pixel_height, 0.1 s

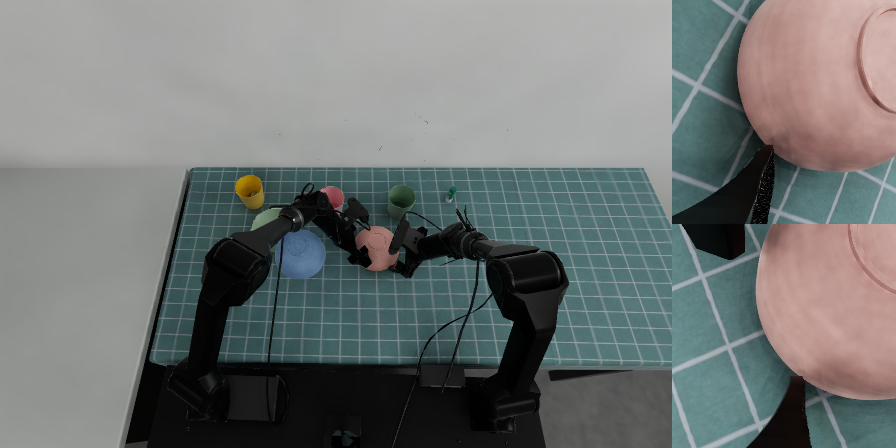R 164 930 386, -45 87 19, 40 1 91, 77. L 51 906 391, 52 84 -17, 41 -42 -81, 100. Camera 947, -1 89 46, 100 1 0

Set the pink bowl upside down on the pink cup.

R397247065503495505498 L363248083502499497501
